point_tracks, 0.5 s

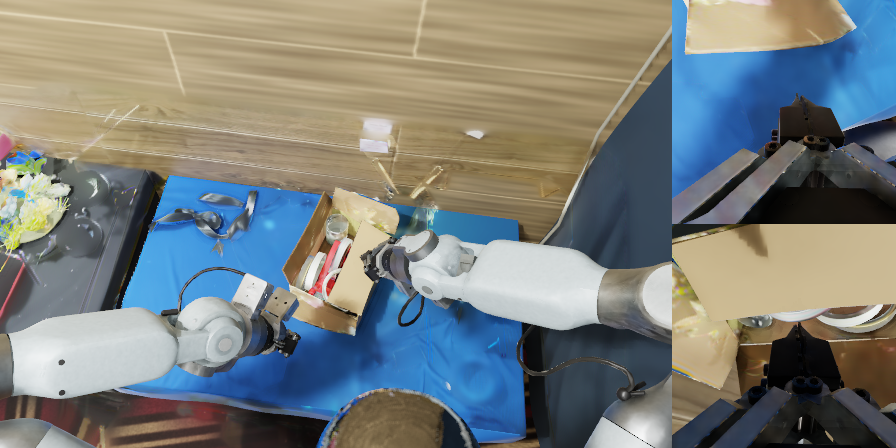R 55 70 1138, -38 1 93, -66 70 -27, 0. L -72 216 1041, 35 23 91, 84 36 -41, 0. Camera 1181, 2 -47 -88
0: (389.2, 260.7, 1.026)
1: (365.4, 254.0, 1.140)
2: (359.2, 261.0, 1.135)
10: (268.9, 335.1, 0.932)
11: (302.4, 340.2, 1.037)
12: (293.9, 335.5, 1.045)

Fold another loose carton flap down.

0: (392.4, 248.2, 1.026)
1: (368.3, 242.9, 1.140)
2: (362.1, 249.8, 1.134)
10: (275.8, 335.8, 0.958)
11: (307.7, 340.7, 1.063)
12: (299.3, 336.2, 1.071)
